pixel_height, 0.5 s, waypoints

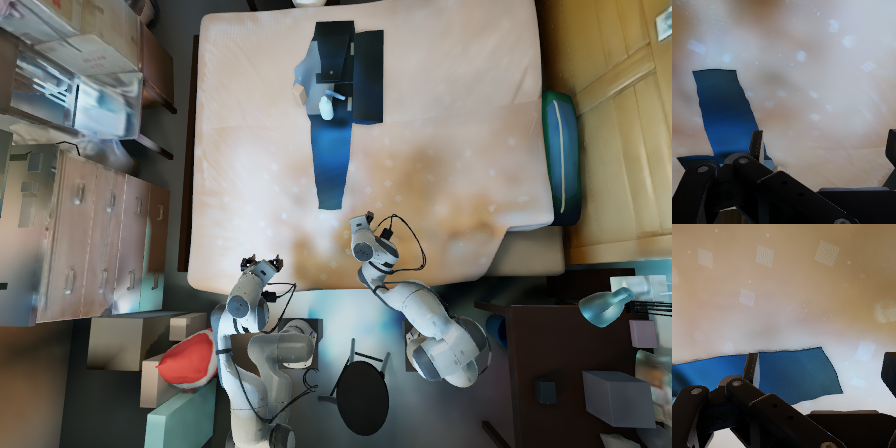R -9 1501 240, -1 90 43, -48 37 -79, 88. L -381 1316 89, -1 86 50, -100 -4 4, 88. Camera 1721, -8 98 16, 100 8 0

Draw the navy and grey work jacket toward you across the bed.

R330210118497450475500
